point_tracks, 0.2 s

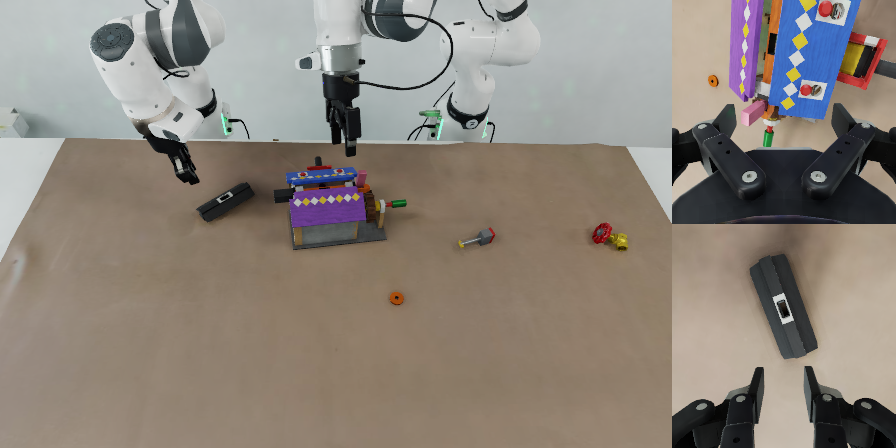R -320 -111 966, 8 49 87, 35 80 -49, 34. L 17 -161 950, 5 88 48, -32 -44 84, 88. Camera 853, 3 -60 -80
0: (169.1, 137.8, 0.862)
1: (189.2, 164.8, 0.979)
2: (193.9, 183.1, 0.953)
10: (341.5, 94.0, 0.892)
11: (335.8, 143.2, 0.995)
12: (352.2, 157.9, 0.904)

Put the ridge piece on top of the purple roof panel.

0: (179.1, 145.5, 0.890)
1: (198.8, 171.0, 1.007)
2: (206.2, 187.4, 0.981)
10: (362.3, 81.4, 0.872)
11: (352.2, 132.6, 0.974)
12: (375.2, 146.7, 0.888)
